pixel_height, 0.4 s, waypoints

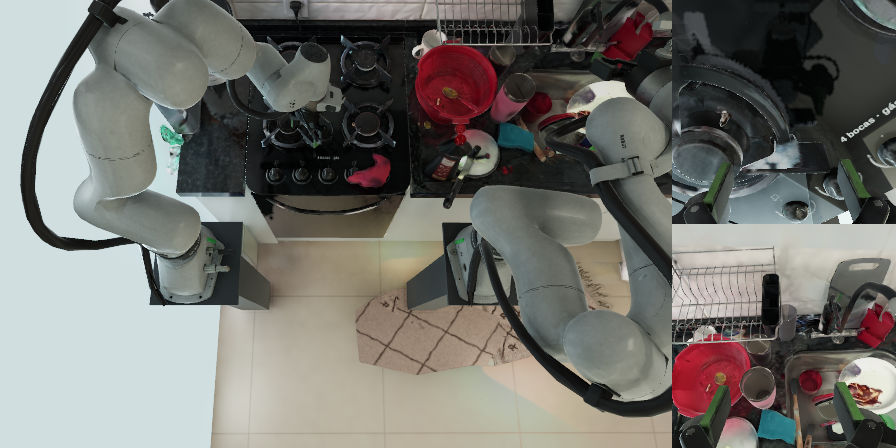R 622 788 600, 0 55 84, 100 1 0, 90. L -84 1181 607, -12 98 -13, 71 0 -71, 91. Camera 1227, 1 96 27, 100 -1 0

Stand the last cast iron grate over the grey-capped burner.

R615057439500500500501 L301128096500500500500
